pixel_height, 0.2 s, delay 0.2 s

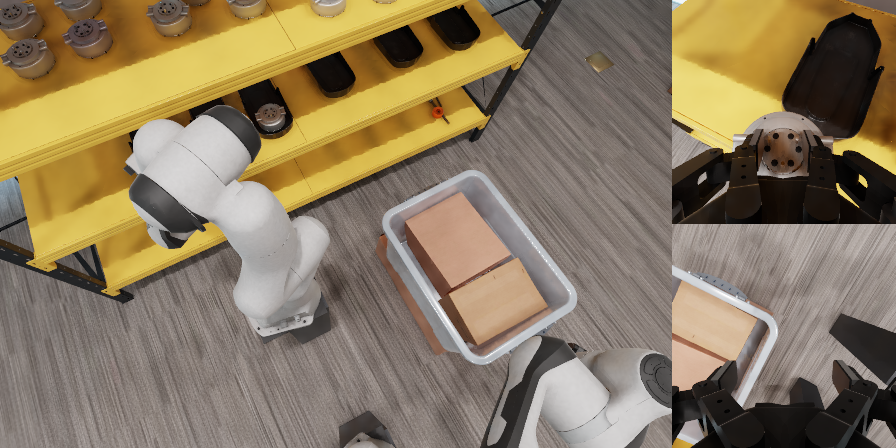R 438 887 -1, 0 100 1, -56 1 -83, 85. L -534 1019 542, -52 76 39, 61 0 79, 34. Camera 1167, 0 93 37, 100 0 0

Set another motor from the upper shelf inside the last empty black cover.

R543378280500500500500 L154166144501512502466
